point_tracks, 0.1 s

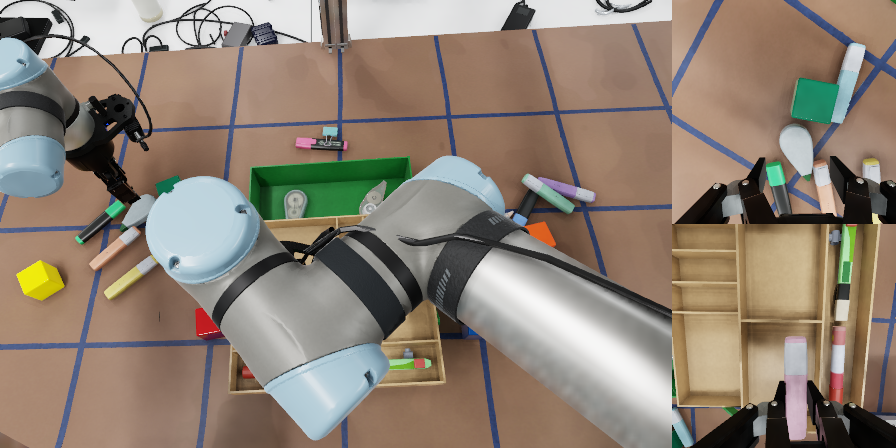R -76 128 588, 6 41 91, 7 91 -42, 23. L -402 -71 829, 5 42 91, 59 72 -36, 65. Camera 793, -5 -41 -91
0: (260.7, 295.2, 0.479)
1: (279.6, 302.9, 0.597)
2: (280.1, 334.2, 0.579)
10: (91.7, 151.6, 0.720)
11: (136.0, 202.7, 0.814)
12: (117.7, 172.1, 0.845)

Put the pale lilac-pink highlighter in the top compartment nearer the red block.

0: (256.3, 297.5, 0.477)
1: (276.0, 312.6, 0.590)
2: (275.8, 327.7, 0.582)
10: (91.7, 151.5, 0.720)
11: (136.1, 202.6, 0.814)
12: (117.7, 172.0, 0.845)
